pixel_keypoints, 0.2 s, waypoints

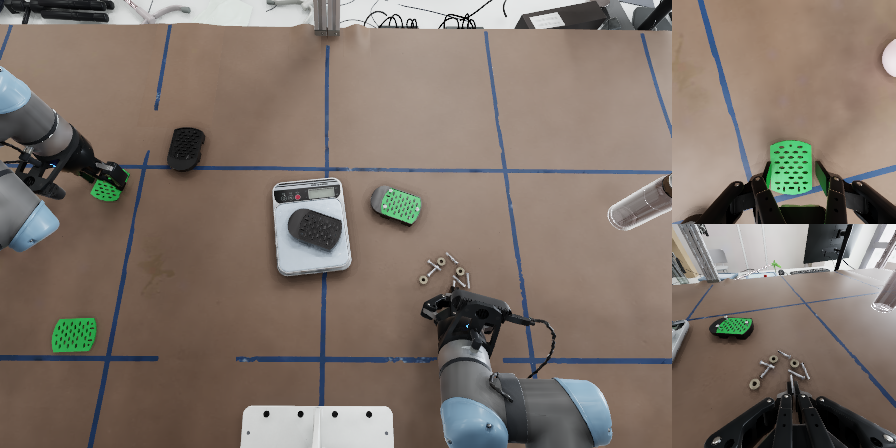R 229 136 769, 18 -40 90, 97 25 -8, 6. L -491 -89 850, -1 33 94, -96 -25 8, 67. Camera 786, 1 -33 -94

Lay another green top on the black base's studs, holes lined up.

R617641469610591479619598479 L240397501257431501291445501
